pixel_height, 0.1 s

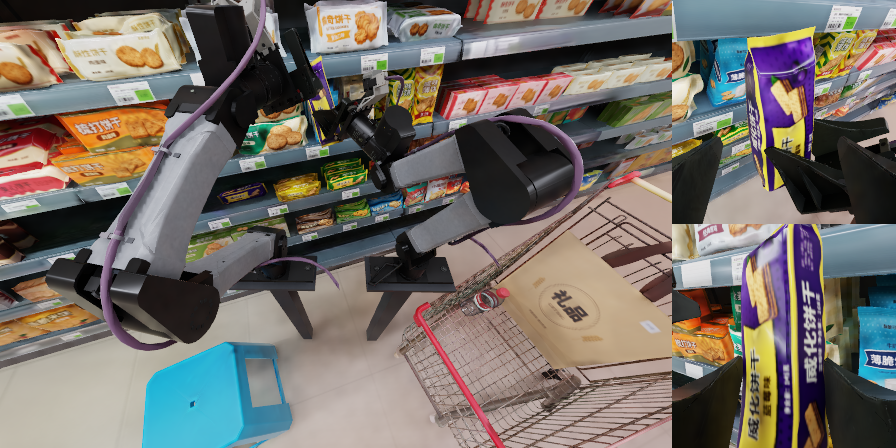R -29 261 554, -66 -38 65, 62 20 76, 56. L -78 198 518, 33 11 94, 88 -40 -26, 86. Camera 441, -1 79 61, 100 1 0

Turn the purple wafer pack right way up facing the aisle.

R325110182501500500493 L301090243500500500501
